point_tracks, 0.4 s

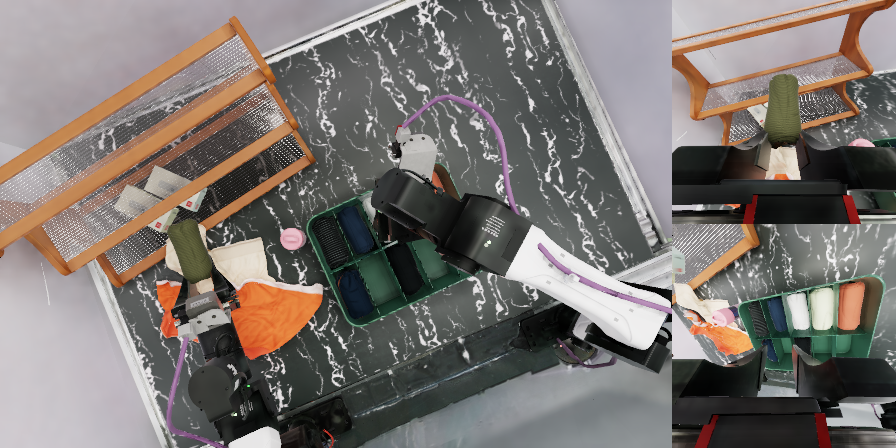R 91 -9 707, -30 -25 92, 95 -18 26, 38. L -228 69 686, -36 -93 9, 93 -34 16, 33. Camera 898, 0 -4 -100
0: (424.4, 238.1, 0.596)
1: (373.6, 221.6, 0.699)
2: (404.6, 215.5, 0.714)
10: (222.2, 334.9, 0.675)
11: (213.7, 259.9, 0.691)
12: (182.0, 271.5, 0.682)

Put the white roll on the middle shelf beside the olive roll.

0: (417.2, 233.3, 0.629)
1: (373.9, 222.9, 0.738)
2: (403.3, 213.8, 0.748)
10: (186.1, 340.7, 0.665)
11: (169.6, 266.7, 0.682)
12: (141.7, 280.9, 0.679)
